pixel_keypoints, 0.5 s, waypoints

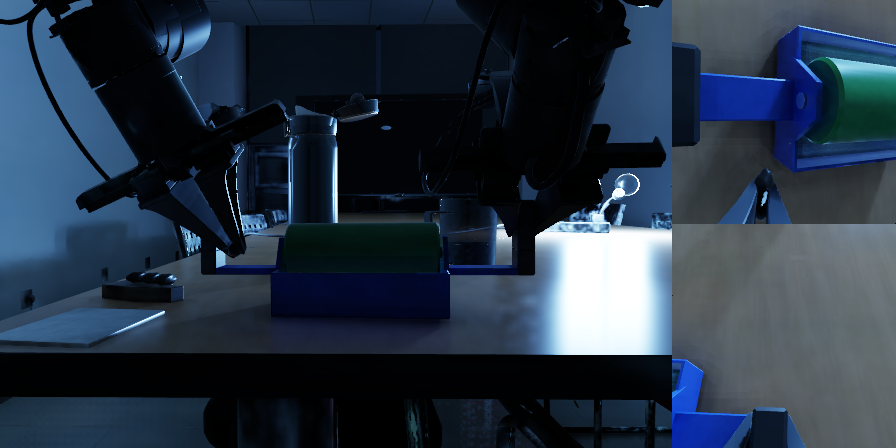R 157 0 475, 10 63 77, 99 -1 -13, 14. L -84 13 454, 42 83 36, 91 -39 -15, 6. Camera 92, 0 -100 -4

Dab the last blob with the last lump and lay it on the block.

R713332500673500498698500501 L263309551338513531318521534
